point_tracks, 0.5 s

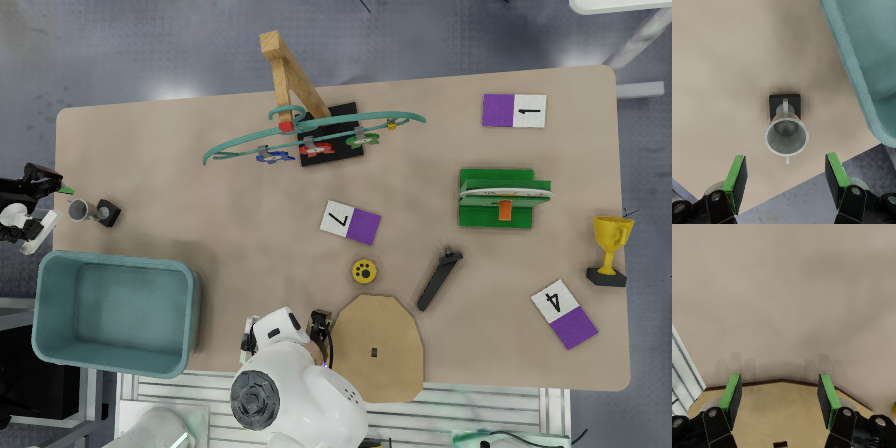R -27 230 847, 19 5 98, 24 -97 1, 71. L -541 -34 843, 18 6 98, -50 87 4, 70. Camera 860, -19 -6 -98
0: (306.7, 355.9, 0.729)
1: (316.9, 363.2, 0.847)
2: (327.8, 318.4, 0.847)
10: (1.6, 199.9, 0.725)
11: (48.8, 226.8, 0.845)
12: (70.4, 186.7, 0.841)

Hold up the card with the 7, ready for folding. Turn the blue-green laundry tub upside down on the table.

0: (305.0, 351.9, 0.713)
1: (312.8, 359.3, 0.831)
2: (329.4, 315.7, 0.830)
10: (40.4, 217.3, 0.719)
11: (72.5, 242.4, 0.834)
12: (88.6, 209.6, 0.842)
